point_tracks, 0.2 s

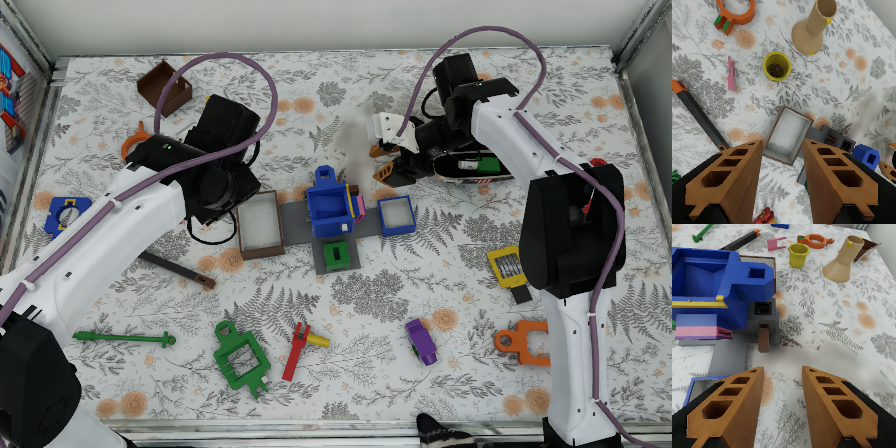R 72 -101 903, -75 30 58, -11 -93 34, 35. L -167 -45 802, -8 1 100, 80 -60 7, 36. Camera 845, -1 -42 -91
0: (439.7, 136.9, 0.833)
1: (380.7, 179.6, 0.893)
2: (376.3, 150.4, 0.912)
10: (213.6, 187.4, 0.682)
11: (240.6, 182.9, 0.804)
12: (210.3, 205.0, 0.800)

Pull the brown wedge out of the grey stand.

0: (435.6, 144.4, 0.836)
1: (378.5, 190.3, 0.892)
2: (372.9, 162.4, 0.914)
10: (181.8, 197.9, 0.680)
11: (218.6, 206.0, 0.801)
12: (189.8, 230.5, 0.793)
